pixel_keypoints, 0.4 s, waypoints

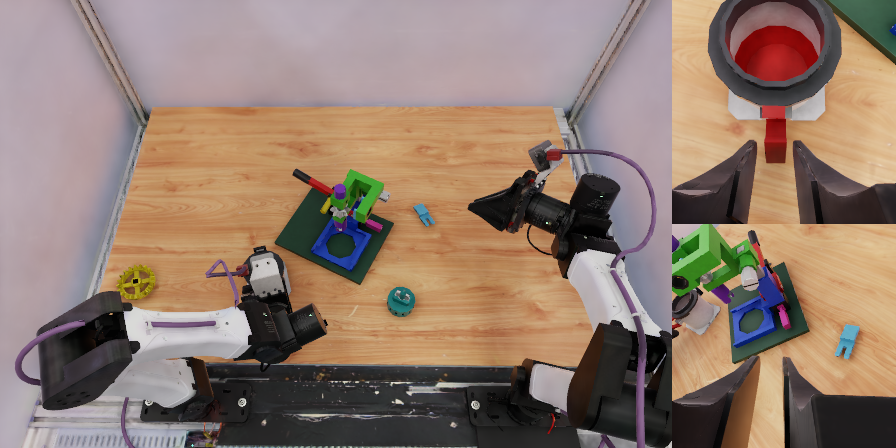R 265 -39 882, -77 -43 47, 63 -37 68, 19. L -133 157 957, -20 -41 89, 97 -22 11, 28. Camera 954, -2 -52 -86

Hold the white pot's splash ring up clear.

R695517506623486491642464521 L439674482455611487411626481
